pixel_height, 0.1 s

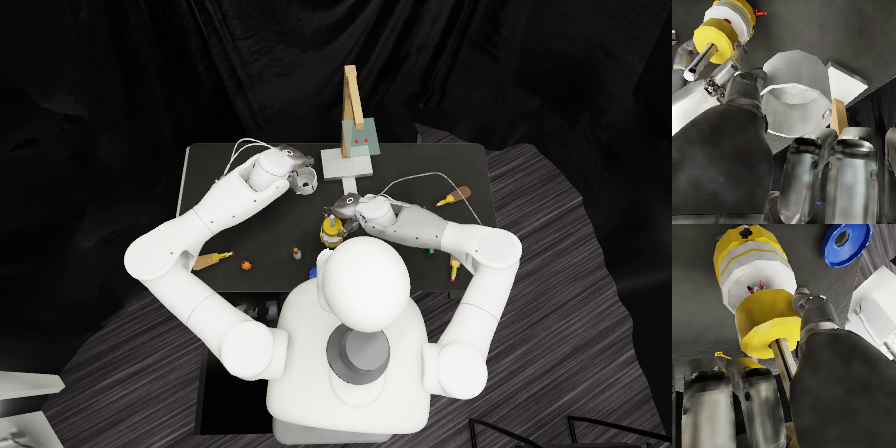R 7 1132 413, -21 97 -13, 53 0 -85, 60, tips -48 -67 203, -46 -139 202, -17 -80 100, 3 -81 93, 21 -87 83. L -99 991 514, 2 100 0, 25 -1 97, 69, tips -44 65 201, -45 149 201, -13 80 100, 8 81 93, 26 87 83. Camera 1275, 1 94 35, 100 -1 0

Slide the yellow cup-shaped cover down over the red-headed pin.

R335226139500500500457 L301178284500500500456t500500500
